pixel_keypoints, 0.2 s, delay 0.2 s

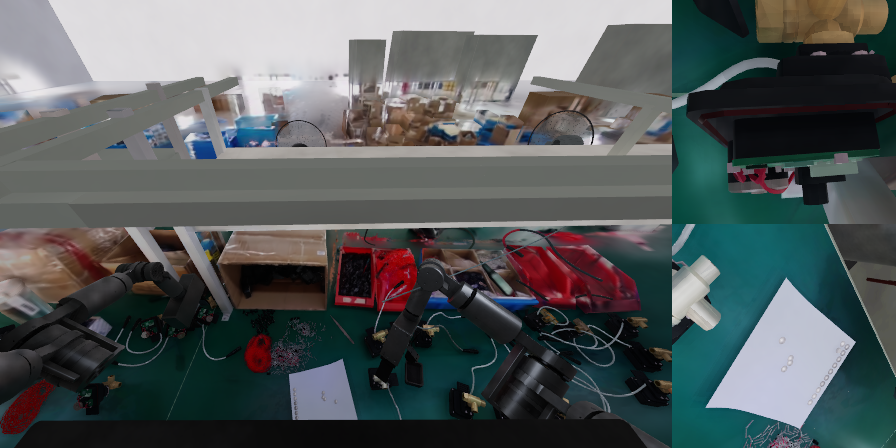R 134 366 591, -32 92 21, -51 2 -86, 72. L -494 327 830, 2 70 71, -5 -71 70, 73. Base. Camera 837, 0 -78 -62

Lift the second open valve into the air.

R571647515557702478543714500 L351614513372616515361657507 B500500500
